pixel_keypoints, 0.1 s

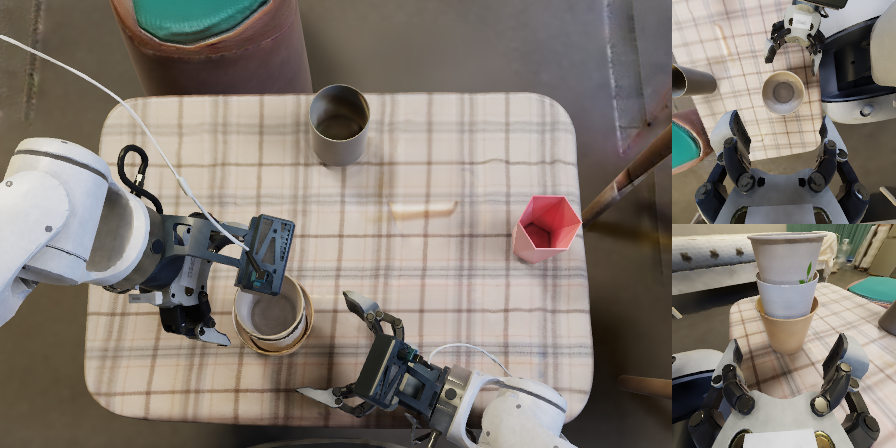R -22 132 981, -91 -38 19, 42 -87 25, 112. L -100 68 862, 51 32 80, -17 95 -27, 99. Camera 1042, 0 -27 -96

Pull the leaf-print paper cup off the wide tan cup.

R570731502449743504497592502 L328553510395687510418523508
